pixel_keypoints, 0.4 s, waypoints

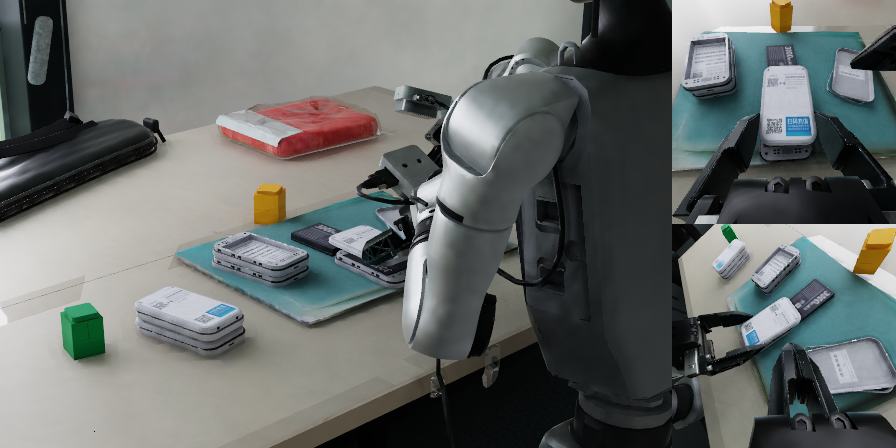R 86 -34 1400, -66 75 -9, -19 -5 98, 0. L 60 26 1337, -49 30 82, 78 -27 57, 59. Camera 550, 0 -93 -37

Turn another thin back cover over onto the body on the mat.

R642330502576446505572445505 L615494503574531499528556503
